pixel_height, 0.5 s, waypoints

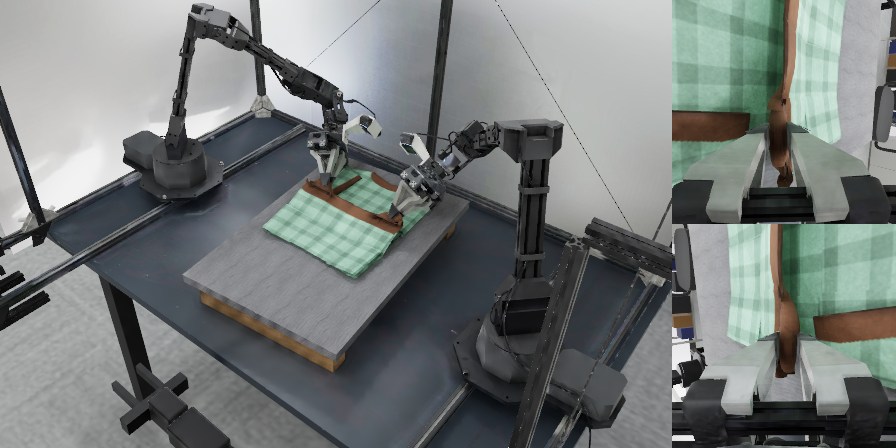R 122 860 1126, -73 60 -33, 40 76 51, 12. L -28 856 1244, -7 62 -78, -36 -75 -56, 12. Camera 989, 0 62 79, 100 0 0

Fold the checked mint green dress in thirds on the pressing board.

R393211135502499503514 L326181137498500498515
